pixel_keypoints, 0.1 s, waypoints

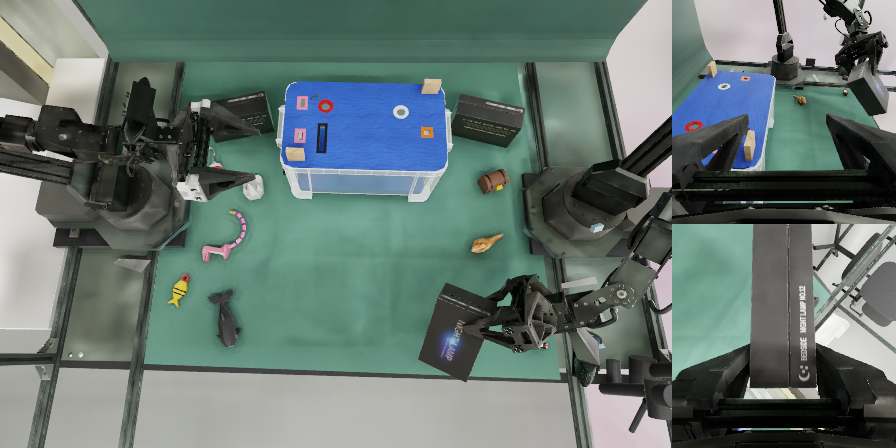R 226 155 684, -76 31 58, -46 37 -81, 51. L -139 -112 649, 100 2 5, 0 93 -37, 74. Camera 873, -1 -30 -95

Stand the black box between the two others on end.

R707629480629641452627658502 L334389500409432500414355500
